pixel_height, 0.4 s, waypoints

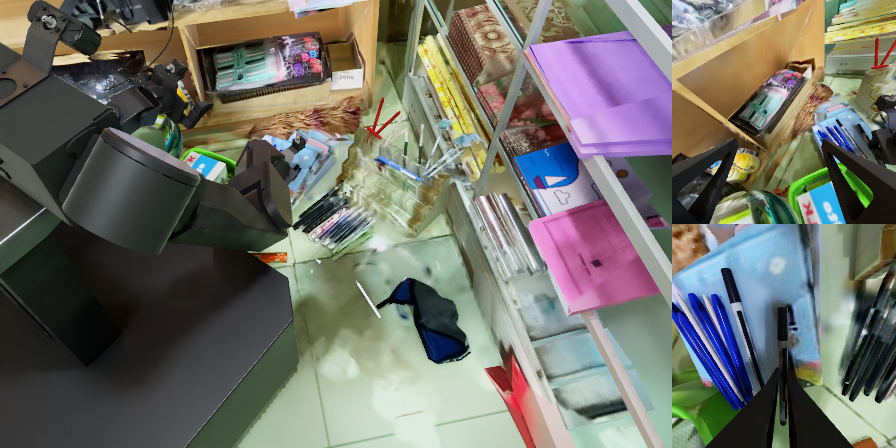R -142 1113 922, 7 94 34, 74 17 -65, 9. L -328 890 1013, 54 39 75, 69 30 -66, 99. Camera 1181, 0 81 58, 100 0 0

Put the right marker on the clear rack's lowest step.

R281175098500507493494
